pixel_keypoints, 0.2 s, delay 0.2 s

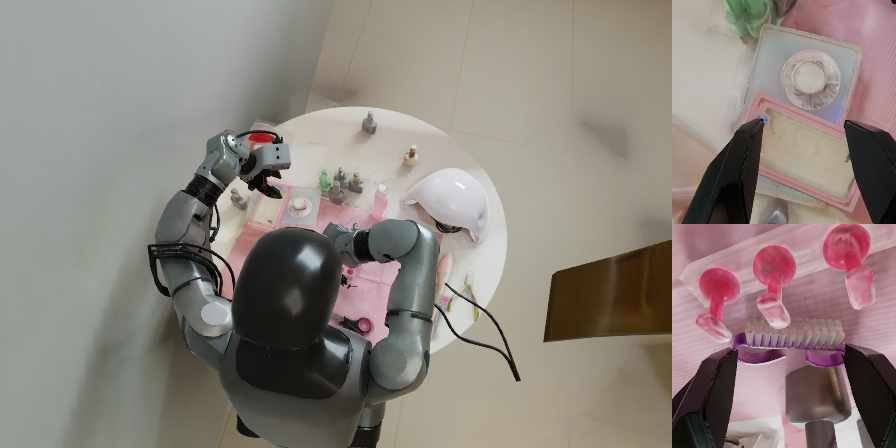R 39 60 958, 22 19 96, -77 -56 29, 57. L -129 -84 918, 49 35 80, 9 89 -45, 46. Camera 897, 0 -45 -90

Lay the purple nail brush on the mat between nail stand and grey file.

R507527493523546500511532488 L407406500443461501442427498
